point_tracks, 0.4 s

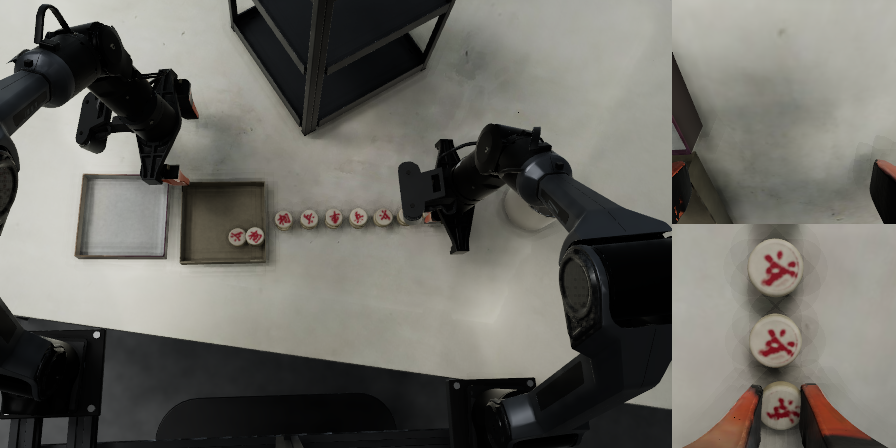R 142 -19 898, -26 29 92, -8 -96 27, 24. L -224 -113 877, 23 29 93, 6 -96 28, 100. Camera 858, 9 -28 -96
0: (467.3, 183.2, 0.787)
1: (432.5, 224.9, 0.892)
2: (428.9, 197.3, 0.904)
10: (140.0, 108.6, 0.765)
11: (188.6, 109.7, 0.893)
12: (178.1, 185.0, 0.860)

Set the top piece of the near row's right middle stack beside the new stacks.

0: (466.7, 185.1, 0.790)
1: (431.5, 224.3, 0.896)
2: (428.8, 203.9, 0.905)
10: (140.1, 108.5, 0.765)
11: (188.6, 109.7, 0.893)
12: (178.1, 185.0, 0.860)
